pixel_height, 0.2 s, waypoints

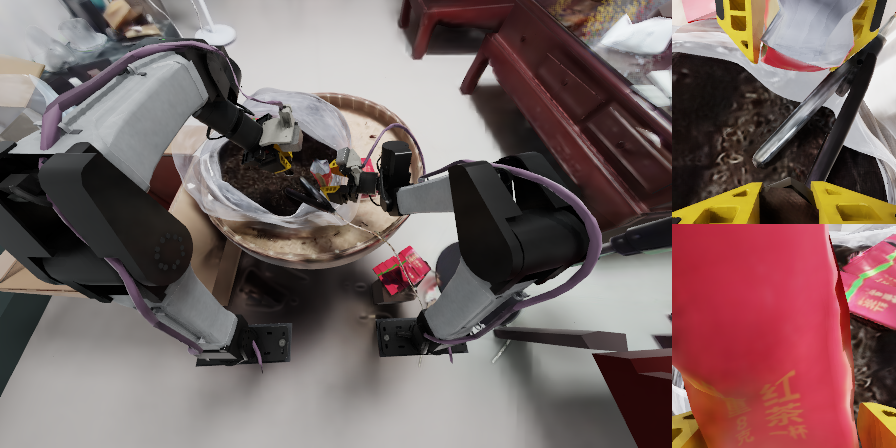R -13 443 336, -96 19 22, 21 -10 97, 57. L -109 372 336, 55 83 11, -6 17 -98, 20. Camera 981, 2 91 42, 100 -2 0

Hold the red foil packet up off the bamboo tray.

R323177557512492512495 L288154650509506490494
